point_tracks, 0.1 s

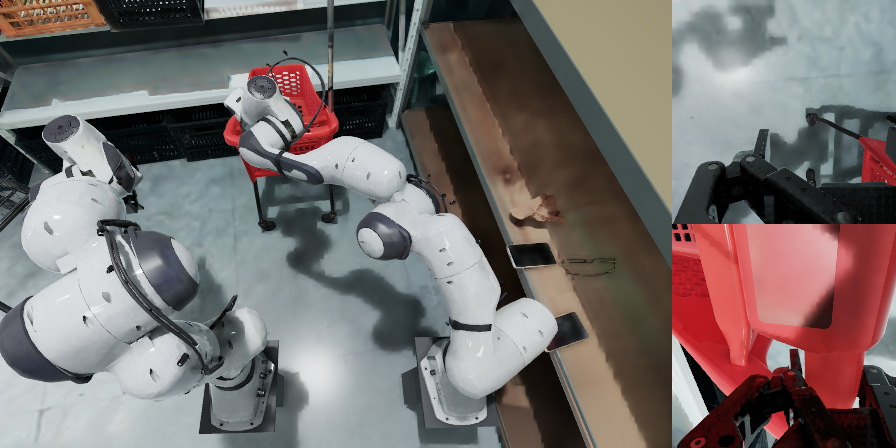R -278 -266 1169, -30 17 94, 12 98 -14, 36. L -545 -86 1005, -9 27 96, -14 -96 26, 88. Camera 1639, 1 -46 -89
0: (253.3, 126.3, 1.056)
1: (249.4, 133.6, 1.173)
2: (250.8, 150.1, 1.165)
10: (119.3, 176.0, 0.890)
11: (140.3, 175.3, 1.018)
12: (140.3, 211.5, 0.991)

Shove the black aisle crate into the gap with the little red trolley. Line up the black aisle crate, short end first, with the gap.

0: (252.1, 128.3, 1.051)
1: (248.6, 140.8, 1.165)
2: (249.2, 146.8, 1.162)
10: (119.3, 176.1, 0.890)
11: (140.3, 175.4, 1.018)
12: (140.3, 211.5, 0.991)
